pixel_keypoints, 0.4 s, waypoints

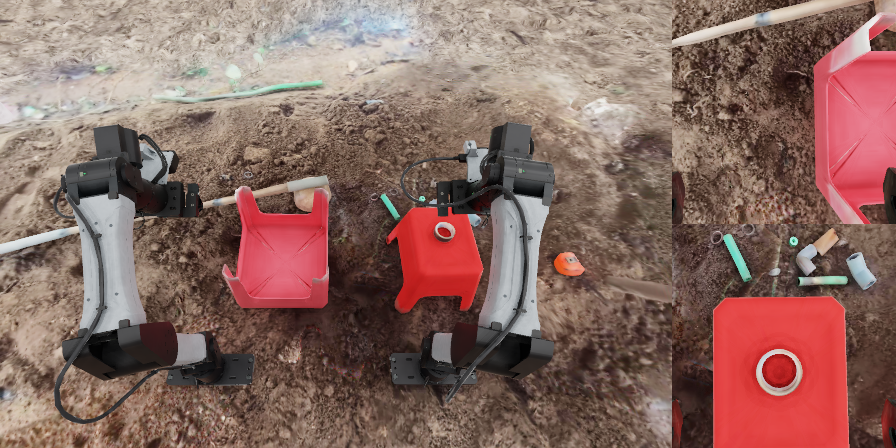R 269 -45 744, -1 7 100, 100 -2 1, 98. L -342 -39 747, 2 10 100, 100 -3 -1, 98. Camera 1296, 0 -55 -84

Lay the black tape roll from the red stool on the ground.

R642458549596477540644481538
